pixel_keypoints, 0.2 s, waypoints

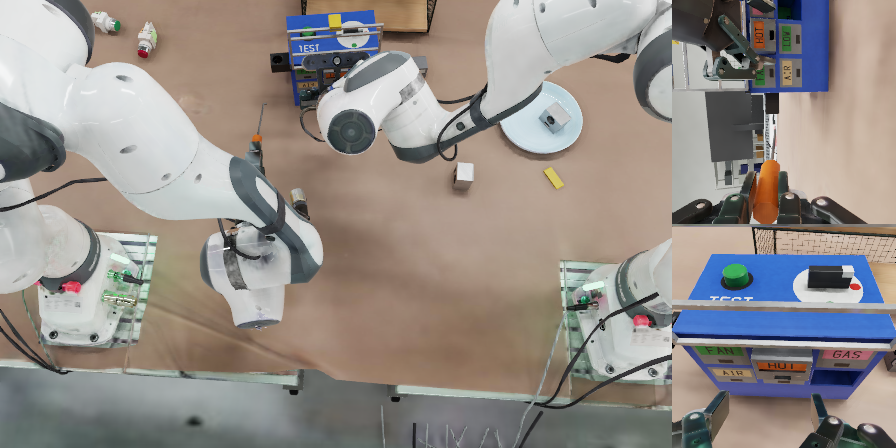R -5 -271 1099, -6 -41 91, 100 -9 3, 68. L -154 -138 1028, -9 -87 49, 2 49 87, 17. Camera 1061, 0 -34 -94

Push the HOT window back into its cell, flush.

R507323495491297491514295490 L421472500421398493420388507
